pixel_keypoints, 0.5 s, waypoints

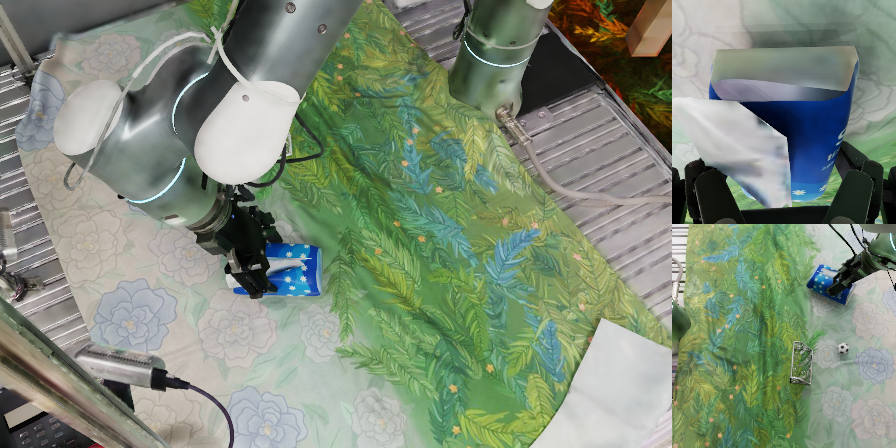R -98 69 1040, 41 44 80, 5 -88 46, 76. Camera 1002, 3 -46 -89

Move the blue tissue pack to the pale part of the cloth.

R397521504435591512438545495
